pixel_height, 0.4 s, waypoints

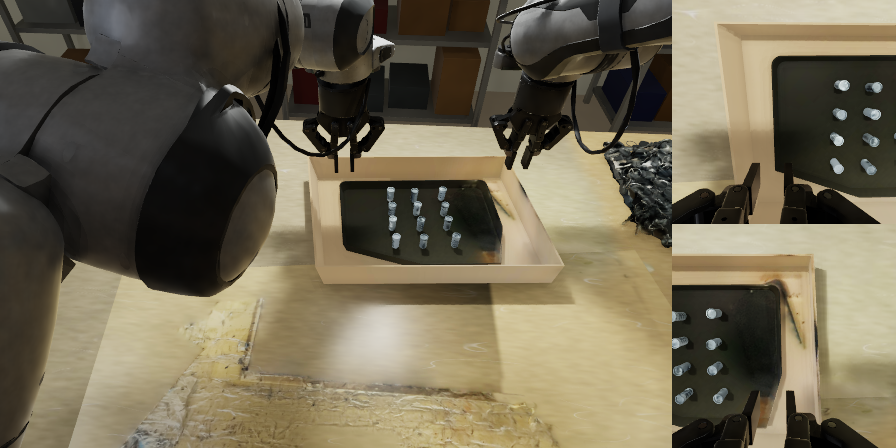R 318 540 683, -1 100 1, 100 1 1, 24. L 14 541 677, 3 100 0, 100 -3 1, 23. Camera 706, 0 72 70, 100 0 0

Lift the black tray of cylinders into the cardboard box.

R516161163499500501500 L345163165500499502501
